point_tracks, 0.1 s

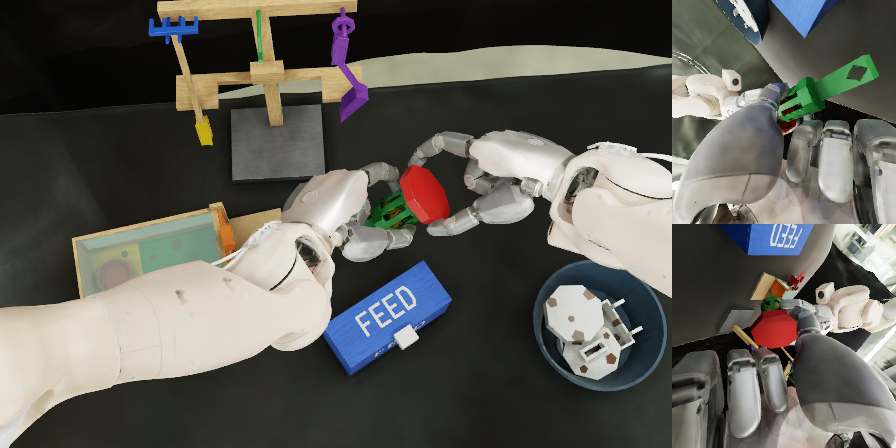R 116 -28 947, -71 42 56, 21 89 -40, 69, tips -56 -59 202, -54 -144 201, -22 -78 97, -3 -80 91, 16 -86 80. L 77 -14 964, 69 12 72, -24 -89 38, 41, tips -47 73 197, -46 125 198, -25 79 98, -3 80 94, 15 86 83. Camera 1055, 0 -32 -95
0: (519.1, 151.8, 0.880)
1: (424.2, 167.6, 0.965)
2: (443.9, 233.6, 0.930)
3: (-0.056, -0.059, 0.202)
4: (-0.054, -0.144, 0.201)
5: (-0.022, -0.078, 0.097)
6: (-0.003, -0.080, 0.091)
7: (0.016, -0.086, 0.080)
10: (330.6, 198.4, 0.878)
11: (392.8, 190.5, 0.976)
12: (406.7, 235.5, 0.953)
13: (-0.047, 0.073, 0.197)
14: (-0.046, 0.125, 0.198)
15: (-0.025, 0.079, 0.098)
16: (-0.003, 0.080, 0.094)
17: (0.015, 0.086, 0.083)

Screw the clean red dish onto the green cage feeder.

0: (518.8, 152.1, 0.880)
1: (426.5, 174.6, 0.963)
2: (441.2, 227.5, 0.932)
10: (330.5, 198.6, 0.878)
11: (394.7, 197.0, 0.973)
12: (404.6, 228.8, 0.956)
13: (-0.047, 0.072, 0.197)
